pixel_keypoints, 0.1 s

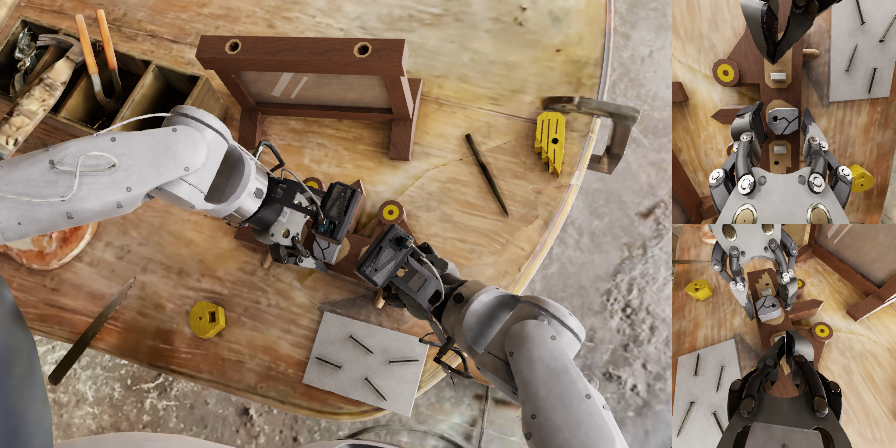R 55 41 842, -61 -38 69, 61 -78 12, 0. L -11 32 872, 65 42 63, -36 90 -23, 49. Camera 851, -23 -33 -92

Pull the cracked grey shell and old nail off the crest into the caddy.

R606607505536555505545538505 L426473503486545508493516498
